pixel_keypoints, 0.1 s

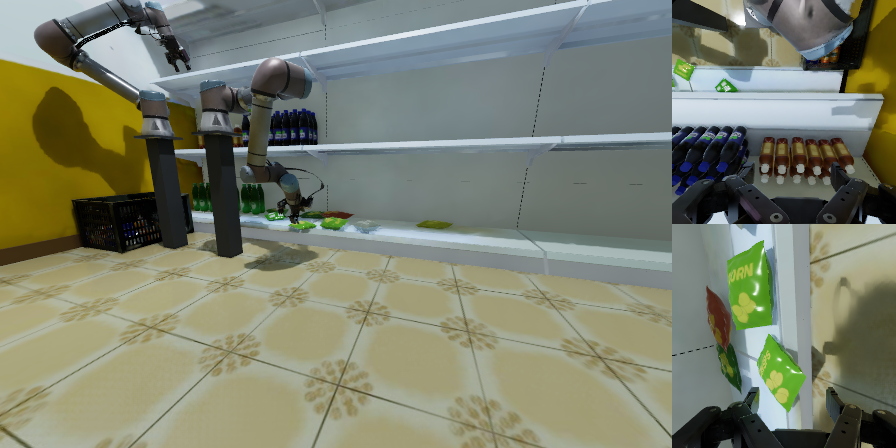R -200 -40 1357, 2 48 88, -32 83 -45, 76. L -938 -942 1522, 15 76 63, -94 -9 34, 88. Camera -608, 0 -97 -23

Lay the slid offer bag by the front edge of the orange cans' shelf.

R459481502466486499463502516
